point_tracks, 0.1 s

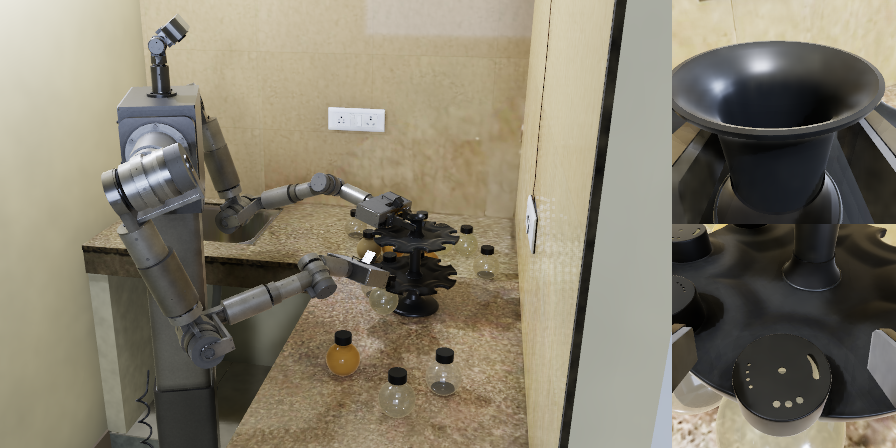R 125 137 1967, 63 14 76, 72 25 -64, 66. L 221 2 1990, 74 38 -56, -67 27 -70, 38. Camera 933, 0 -94 -34
0: (354.9, 270.1, 1.876)
1: (370.0, 269.6, 1.995)
2: (394.0, 279.0, 1.940)
10: (382.5, 208.8, 2.057)
11: (410.0, 227.6, 1.970)
12: (422.3, 221.9, 2.010)

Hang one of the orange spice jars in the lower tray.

0: (353.3, 267.4, 1.866)
1: (368.5, 267.3, 1.985)
2: (392.7, 276.5, 1.930)
10: (382.5, 208.8, 2.057)
11: (410.4, 227.4, 1.971)
12: (422.0, 222.1, 2.009)
